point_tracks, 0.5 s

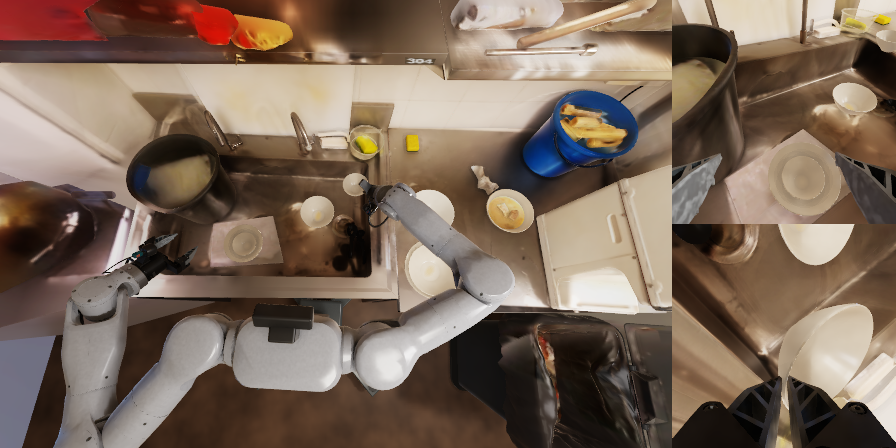R 115 -128 1005, -28 -26 92, -73 -56 -38, 2. L -478 61 829, 38 -51 77, 89 44 -14, 83. Camera 1140, 0 -30 -95
0: (379.5, 195.8, 0.894)
1: (367.9, 192.4, 1.009)
2: (364.0, 188.9, 1.000)
10: (150.3, 267.3, 0.736)
11: (198.4, 250.5, 0.822)
12: (172.4, 235.9, 0.836)

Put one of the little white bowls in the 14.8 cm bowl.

0: (337.1, 214.2, 0.965)
1: (328.4, 209.9, 1.078)
2: (324.4, 207.7, 1.070)
